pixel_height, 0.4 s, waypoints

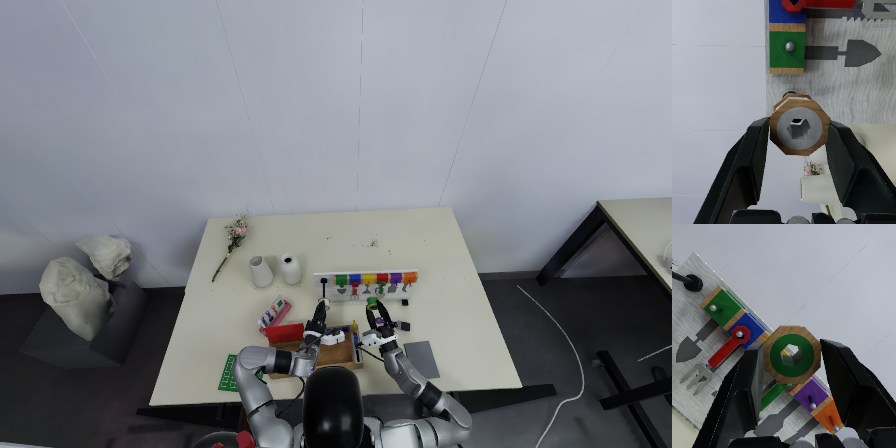R 87 850 398, -33 -29 90, 70 -71 3, 37. L -68 896 421, 24 2 97, 0 100 -2, 37. Camera 1076, -2 76 65, 100 3 0

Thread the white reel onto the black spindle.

R373306226500500500463 L323303180500500500463
